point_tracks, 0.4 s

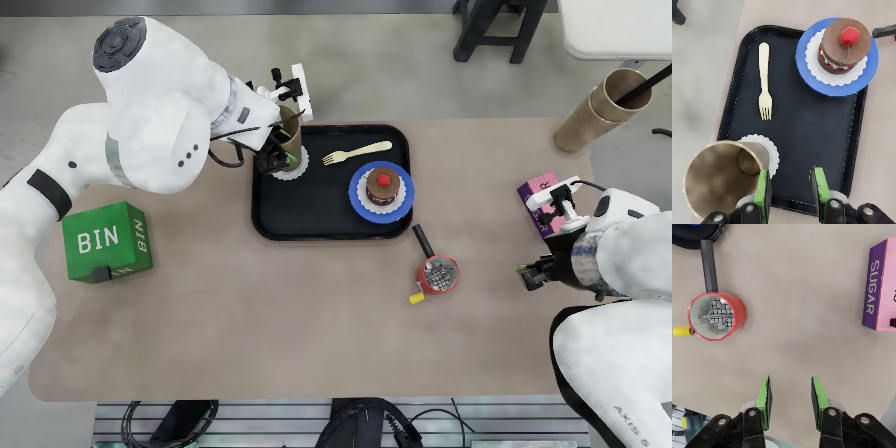R 334 71 689, -4 14 99, 92 -39 9, 40. L -89 -132 727, 38 14 91, 26 93 -26, 40. Camera 875, -1 -25 -97
0: (581.4, 263.6, 0.570)
1: (520.8, 274.1, 0.686)
2: (552.3, 259.8, 0.692)
10: (245.7, 124.2, 0.618)
11: (289.5, 164.4, 0.720)
12: (281.6, 134.0, 0.735)

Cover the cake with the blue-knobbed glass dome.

0: (581.4, 263.6, 0.570)
1: (520.9, 274.1, 0.686)
2: (552.2, 259.9, 0.692)
10: (175.5, 115.1, 0.618)
11: (230.0, 152.0, 0.723)
12: (218.0, 123.8, 0.737)
